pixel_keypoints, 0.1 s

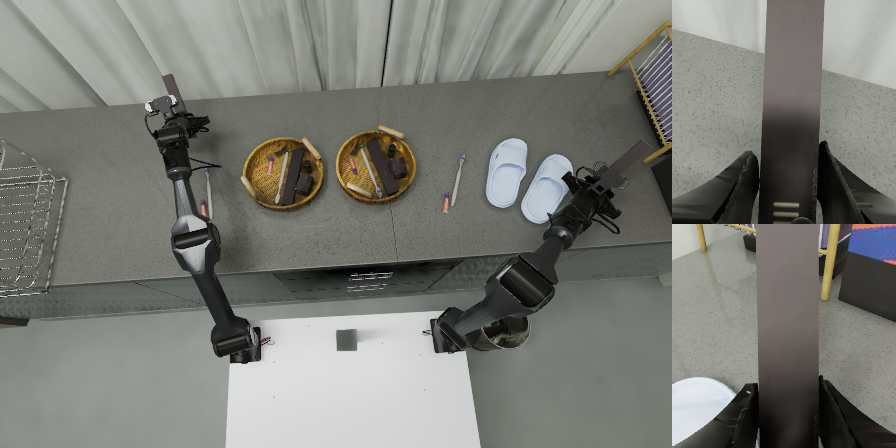R 686 -107 943, 70 -47 54, 67 69 -26, 28. L -443 -300 1063, -23 -46 86, 94 -33 7, 27. Camera 1017, -3 -33 -94

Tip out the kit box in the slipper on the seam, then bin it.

R752519487772482471784501471 L344362500357345500343350500
